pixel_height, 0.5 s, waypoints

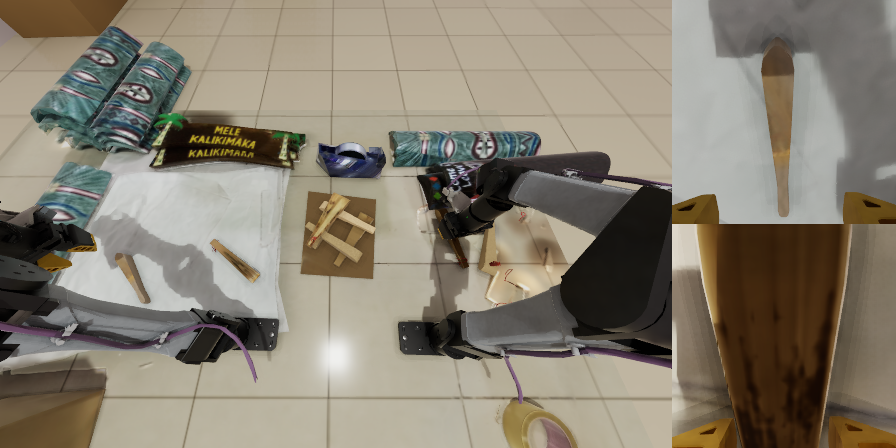R 341 548 209, 0 100 -1, 98 1 22, 33. L -578 430 112, 2 100 0, 75 -1 66, 45. Camera 563, 0 92 40, 100 0 0

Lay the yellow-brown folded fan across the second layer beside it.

R451232015500500501487 L093259093499499501499
